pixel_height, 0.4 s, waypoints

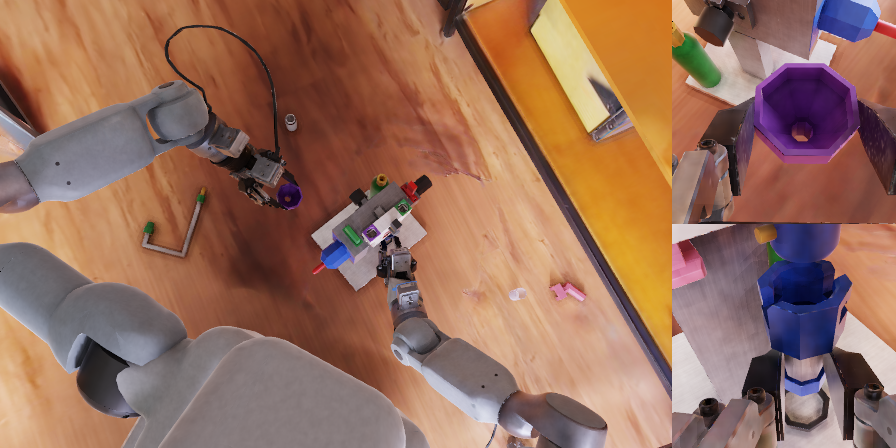R 123 1339 265, -14 49 86, 99 0 15, 21. L -93 1101 295, 56 78 -26, -45 2 -89, 50. Camera 1427, 0 98 21, 100 0 0

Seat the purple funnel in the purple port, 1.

R387234087500500500479 L356209367492504485458
